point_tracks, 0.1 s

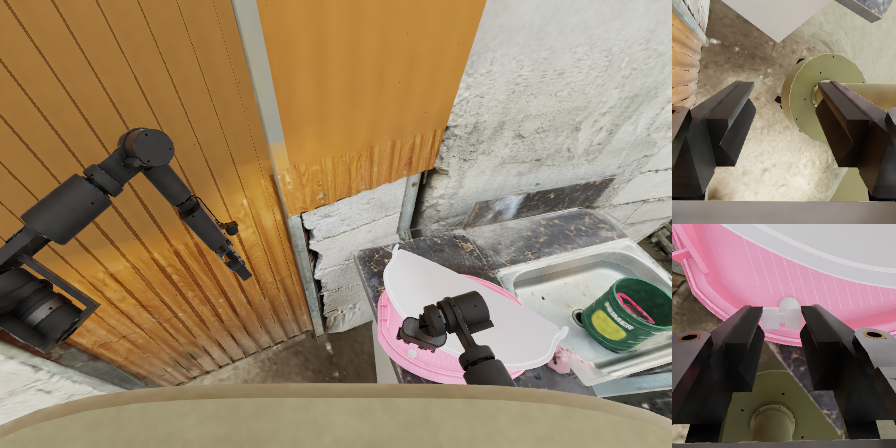R 218 327 887, 11 44 89, 93 27 -25, 24. L -226 107 767, 37 72 59, 50 38 -78, 42. Base. Camera 1018, 0 -67 -74
0: (419.8, 336.3, 0.780)
1: (406.8, 339.1, 0.892)
2: (422.6, 345.0, 0.881)
10: (211.9, 233.5, 0.697)
11: (245.6, 274.9, 0.744)
12: (238.6, 262.3, 0.791)
base: (0.000, 0.000, 0.000)

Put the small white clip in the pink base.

0: (424.1, 333.1, 0.798)
1: (411.7, 335.4, 0.911)
2: (425.8, 340.5, 0.901)
10: (211.8, 233.4, 0.696)
11: (245.7, 275.0, 0.743)
12: (238.5, 262.0, 0.792)
